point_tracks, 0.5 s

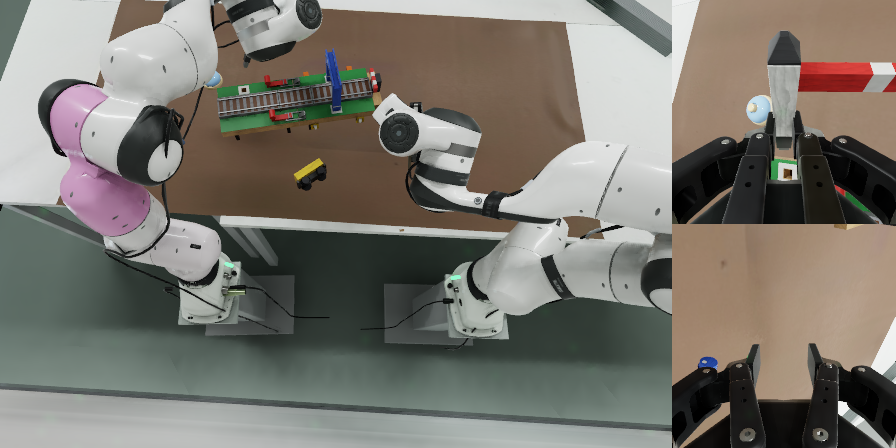R 212 -234 965, 29 -22 93, -1 -97 -22, 45. L -235 -508 1052, -53 -21 82, 84 -4 54, 16. Camera 1042, 1 -30 -95
0: (413.8, 132.7, 0.853)
1: (417.8, 145.9, 0.972)
2: (418.7, 120.2, 0.958)
10: (268.8, 34.4, 0.953)
11: (258.5, 44.7, 1.061)
12: (246.2, 41.8, 1.042)

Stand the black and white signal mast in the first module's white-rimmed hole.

0: (413.7, 132.7, 0.853)
1: (417.8, 146.1, 0.972)
2: (418.7, 120.1, 0.958)
10: (270.0, 44.6, 0.948)
11: (247.4, 51.5, 1.037)
12: (241.6, 52.9, 1.025)
